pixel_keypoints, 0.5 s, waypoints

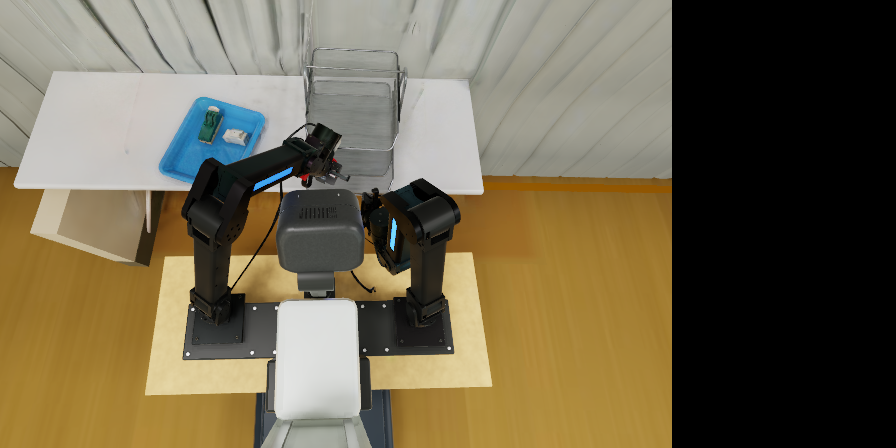R 83 -82 952, -22 -70 68, 3 -70 -71, 7. L -31 -156 954, 18 -5 98, -89 -44 14, 33. Camera 972, 1 -31 -95

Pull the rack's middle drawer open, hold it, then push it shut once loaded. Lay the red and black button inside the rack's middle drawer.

R541501500528461497529455503 L481410513478409513501426510
